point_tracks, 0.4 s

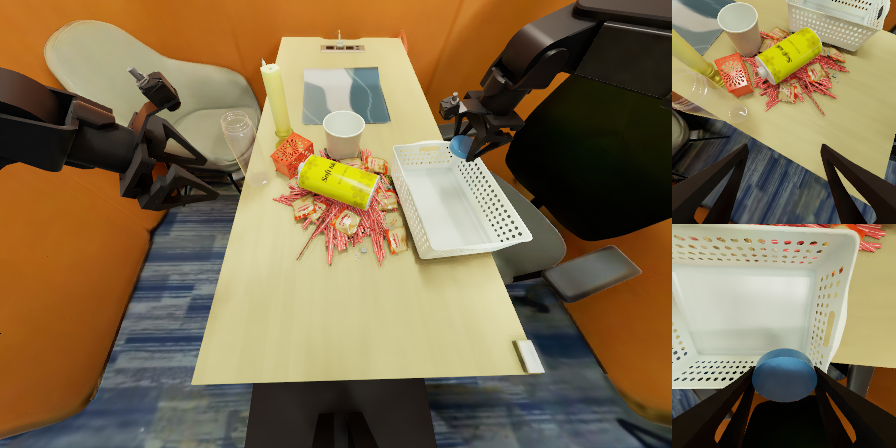R 279 -168 462, -8 49 87, -16 -87 48, 61. L -210 -76 340, 53 15 84, 49 75 -44, 81. Base. Camera 443, 1 -51 -86
0: (508.0, 88.9, 0.358)
1: (473.7, 160.1, 0.443)
2: (457.0, 134.1, 0.482)
10: (91.8, 140.5, 0.239)
11: (211.2, 198.4, 0.317)
12: (197.4, 156.8, 0.362)
base: (0.000, 0.000, 0.000)

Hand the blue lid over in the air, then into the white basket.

0: (506.1, 88.5, 0.364)
1: (474.8, 157.7, 0.449)
2: (460.3, 135.9, 0.485)
10: (91.5, 140.4, 0.239)
11: (211.0, 198.4, 0.317)
12: (197.2, 156.6, 0.362)
